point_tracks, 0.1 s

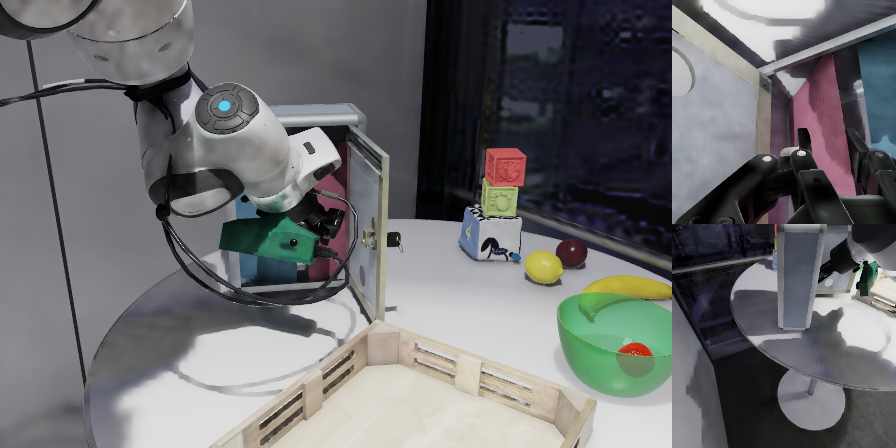R -32 18 986, 26 42 87, -93 -15 35, 30. Camera 473, 0 -93 -37
0: (290.9, 200.9, 0.881)
1: (330.0, 237.8, 0.977)
2: (300.9, 232.7, 0.994)

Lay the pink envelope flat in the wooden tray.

0: (292.9, 198.4, 0.884)
1: (332.8, 235.9, 0.979)
2: (304.1, 230.5, 0.997)
